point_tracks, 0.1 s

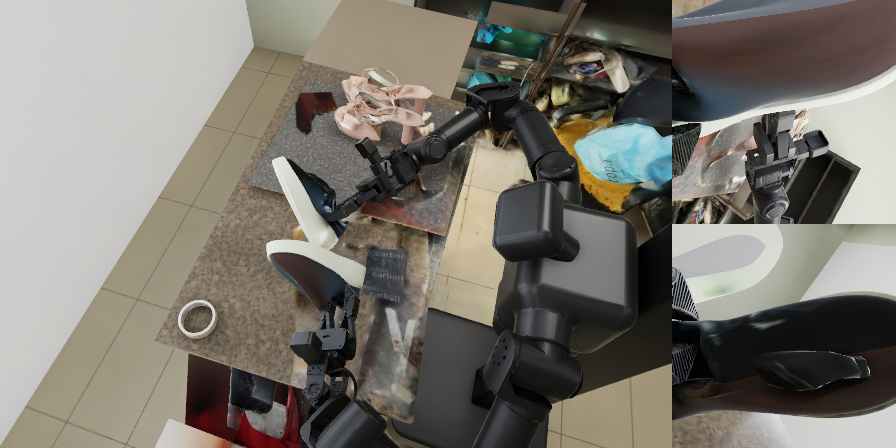R -16 -12 1089, -78 56 -29, -35 0 94, 14. L 15 149 984, 14 -75 64, 89 -19 -41, 22. Camera 1101, 0 -51 -86
0: (365.6, 194.1, 1.123)
1: (332.1, 219.1, 1.073)
2: (327.7, 219.2, 1.105)
10: (335.2, 336.3, 0.907)
11: (350.8, 287.2, 0.976)
12: (334.2, 289.5, 0.993)

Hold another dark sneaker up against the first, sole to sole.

0: (369.7, 192.0, 1.130)
1: (336.5, 217.5, 1.084)
2: (333.6, 217.5, 1.103)
10: (330.4, 335.6, 0.905)
11: (343.8, 287.5, 0.978)
12: (335.8, 288.1, 0.986)
